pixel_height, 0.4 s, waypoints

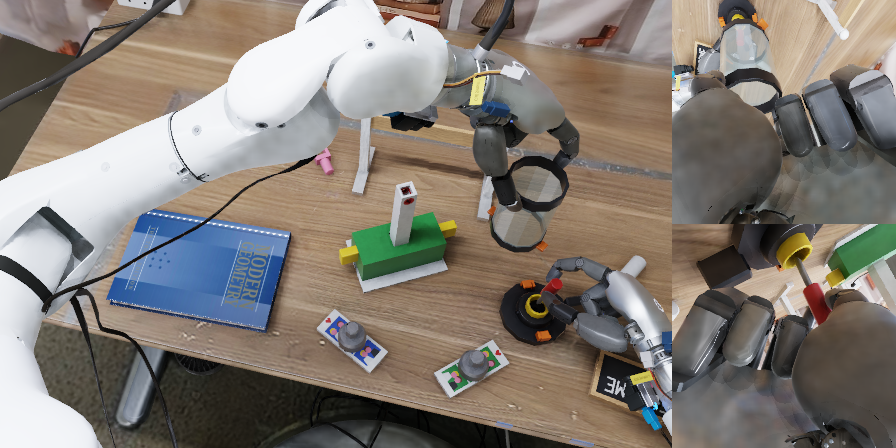R 288 816 394, -77 51 39, -46 -1 -89, 14, tips -39 -153 232, -38 -173 231, -11 -138 135, 9 -142 131, 21 -151 119. L 201 582 407, 11 98 -15, 66 4 75, 61, tips -61 138 231, -63 214 230, -18 148 133, 0 151 127, 13 162 117. Camera 903, 0 86 52, 100 0 0

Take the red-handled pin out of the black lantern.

R553276098499489470486i500500500 L500164341500501500457t500500500i500500500
